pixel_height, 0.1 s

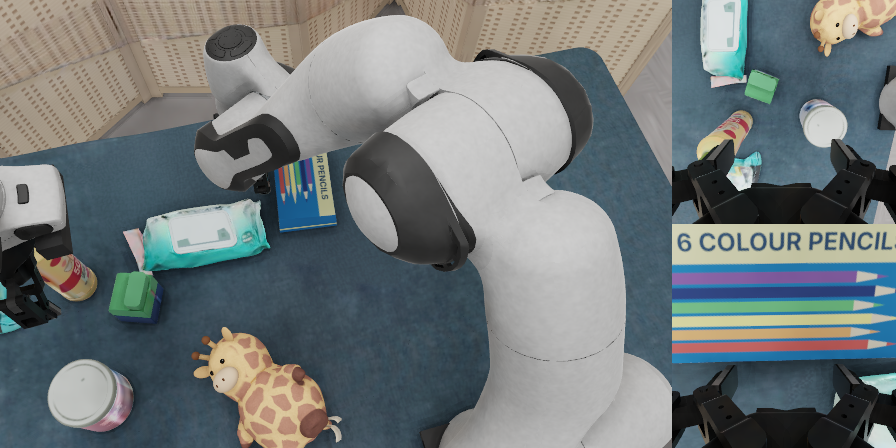R -131 974 526, 2 100 -2, 13 -2 -99, 85. L -344 702 232, 1 100 -1, 28 -1 -96, 85. Camera 1012, 0 92 39, 100 0 0

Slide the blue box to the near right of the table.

R281166028503510501500
